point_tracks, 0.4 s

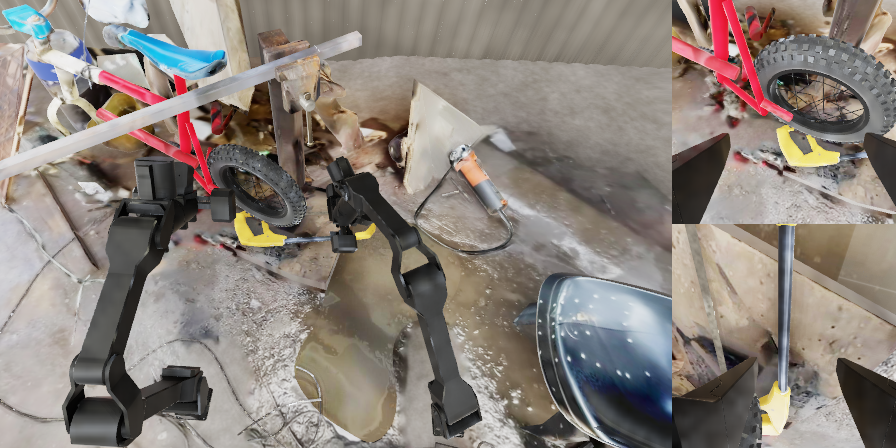R -8 11 1058, -29 39 88, 10 92 -37, 51. L -284 -61 800, 3 -33 94, 100 5 -1, 86. Camera 1003, 2 -54 -84
0: (346.8, 209.7, 0.953)
1: (331.9, 216.2, 1.072)
2: (334.4, 240.1, 1.045)
10: (174.6, 212.1, 0.687)
11: (224.5, 195.8, 0.800)
12: (173.7, 193.6, 0.801)

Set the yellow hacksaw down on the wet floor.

0: (337.9, 216.8, 1.023)
1: (321.6, 224.6, 1.136)
2: (323.4, 243.4, 1.113)
10: (174.5, 212.0, 0.687)
11: (224.5, 195.8, 0.800)
12: (173.6, 193.5, 0.801)
